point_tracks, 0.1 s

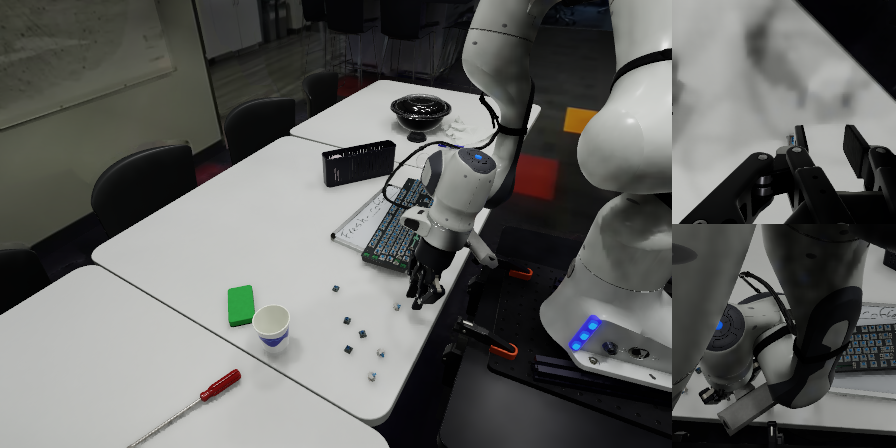R 174 166 839, -20 82 53, 16 56 -81, 34. Camera 689, -2 -80 -60
0: (433.0, 257.0, 0.775)
1: (410.9, 290.5, 0.861)
2: (418.9, 308.2, 0.817)

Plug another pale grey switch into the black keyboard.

0: (424.0, 259.8, 0.794)
1: (401.9, 290.8, 0.882)
2: (409.4, 308.5, 0.839)
